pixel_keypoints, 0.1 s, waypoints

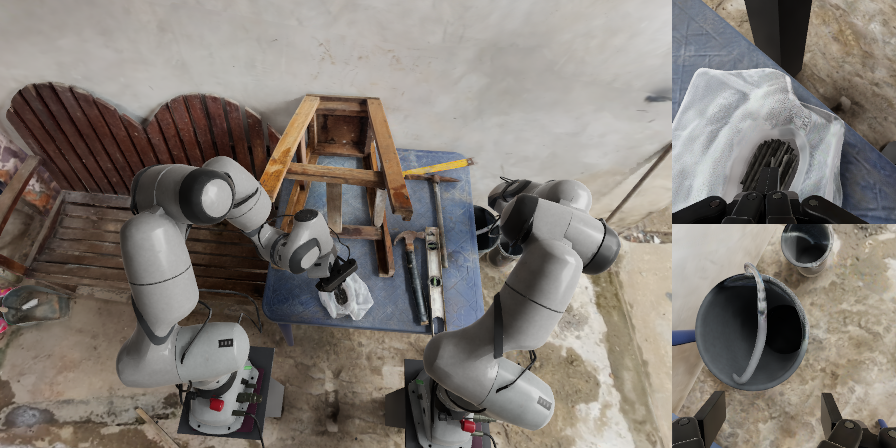R 650 -1 1415, 4 28 96, 42 87 -27, 70. L 9 223 1260, 26 72 65, -78 55 -30, 1. Camera 1292, 2 -45 -89

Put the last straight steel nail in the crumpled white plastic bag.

R686485500664482501679517499 L492567498498605497506596500
